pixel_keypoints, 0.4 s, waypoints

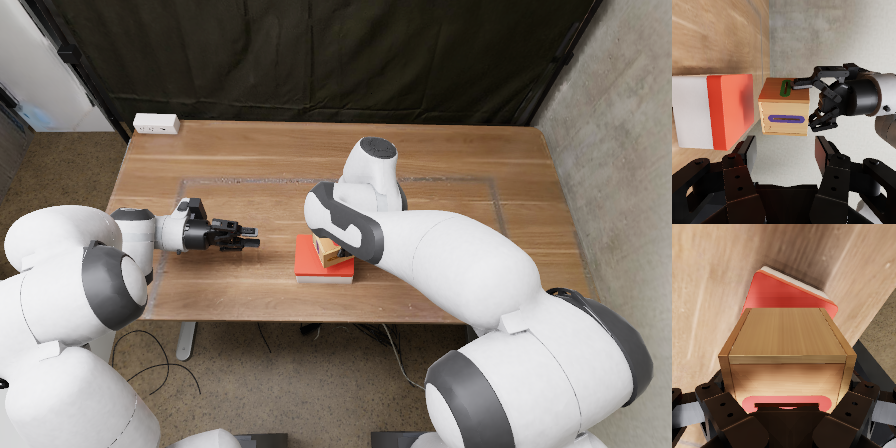R -3 37 965, -24 54 81, 38 82 -43, 81. L -207 34 964, 99 6 8, 10 -47 -88, 52. Camera 1050, 1 -47 -88

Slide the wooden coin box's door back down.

R508479511487504500506540513 L346511487393501470399530502
